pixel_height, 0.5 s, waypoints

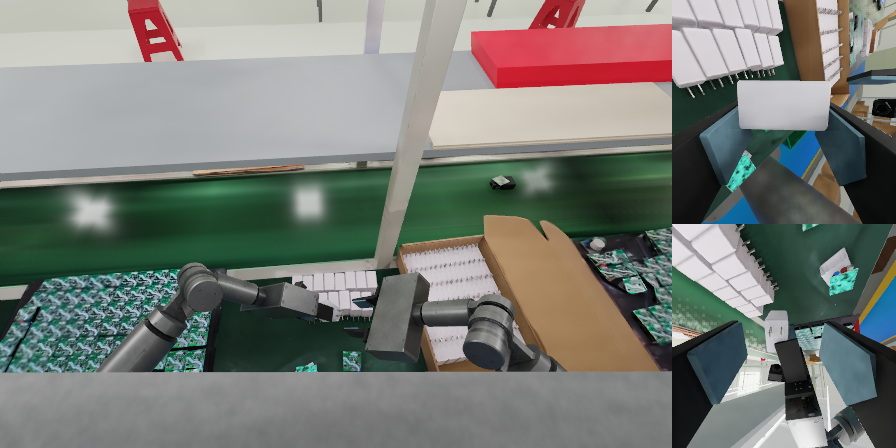R 48 655 235, -68 70 21, -31 -1 -95, 57. L -34 689 255, 72 69 3, 68 -70 -21, 51. Base. Camera 851, 1 81 59, 100 -1 0

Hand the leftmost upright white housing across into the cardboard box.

R341315155500500500498 L319314163500500500489 B500500500
